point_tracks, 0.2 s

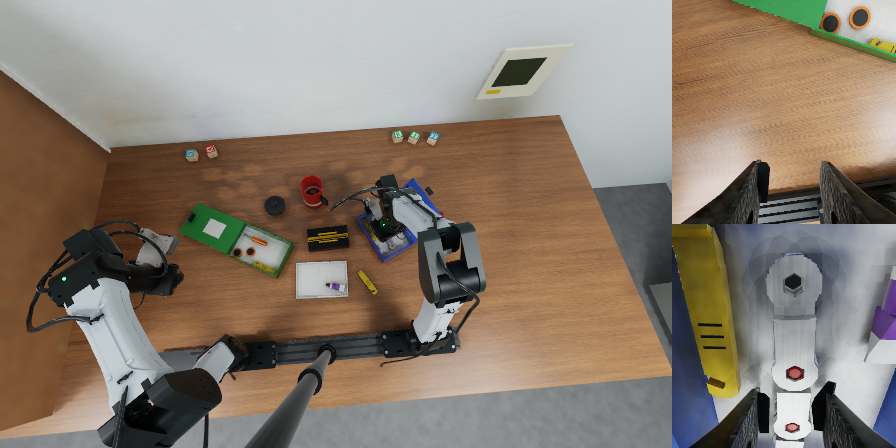R 160 31 916, 1 36 93, 88 -46 16, 37. L -395 128 682, 2 15 99, 99 11 -4, 36. Camera 896, -1 -34 -94
0: (391.4, 219.8, 0.804)
1: (377.8, 237.5, 0.912)
2: (392.5, 229.5, 0.921)
10: (137.1, 278.7, 0.564)
11: (184.0, 278.1, 0.681)
12: (161.8, 275.3, 0.683)

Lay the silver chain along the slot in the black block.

0: (391.6, 219.4, 0.805)
1: (377.7, 236.5, 0.913)
2: (392.4, 228.5, 0.922)
10: (137.2, 278.7, 0.564)
11: (184.2, 278.1, 0.681)
12: (161.6, 275.3, 0.683)
